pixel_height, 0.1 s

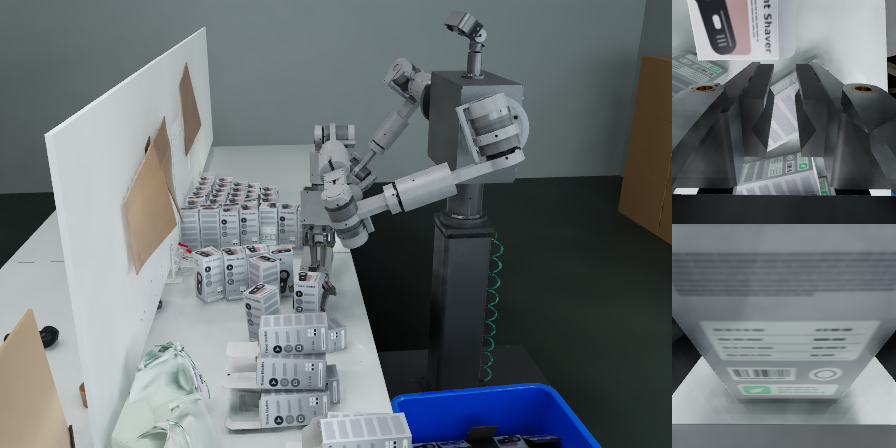R -79 880 1699, -13 54 -83, -99 0 15, 69. L -47 706 1647, -1 100 0, 99 1 -16, 12. Camera 935, 0 34 94, 100 0 0

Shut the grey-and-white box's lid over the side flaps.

R309308055500500500505 L319259237500499500516
